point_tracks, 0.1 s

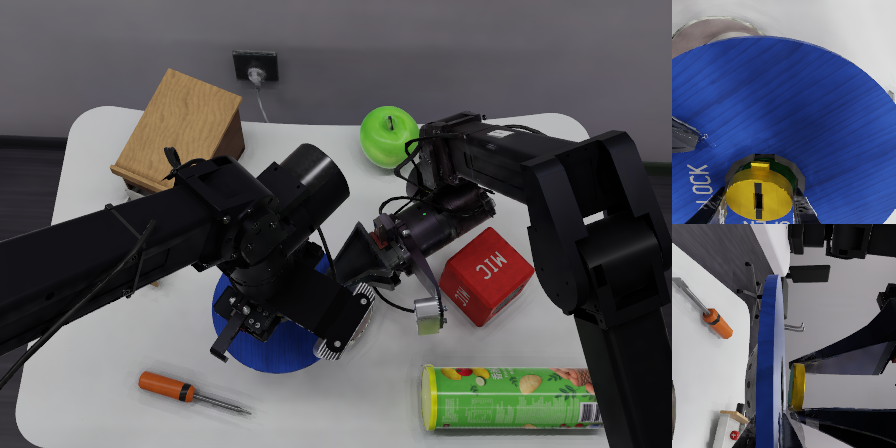R -9 67 787, -85 52 -11, -12 -39 -91, 8. L -60 76 765, 7 36 93, -53 80 -27, 30. Camera 865, 2 -43 -90
0: (421.8, 228.0, 0.800)
1: (329.3, 290.6, 0.800)
2: (325.8, 282.3, 0.774)
10: (258.4, 260.4, 0.653)
11: (264.2, 317.6, 0.758)
12: (291.0, 277.2, 0.771)

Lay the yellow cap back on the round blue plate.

0: (421.7, 228.0, 0.800)
1: (328.8, 289.4, 0.796)
2: (326.3, 283.6, 0.778)
10: (264.2, 265.9, 0.651)
11: (264.1, 313.8, 0.759)
12: (285.6, 281.3, 0.770)
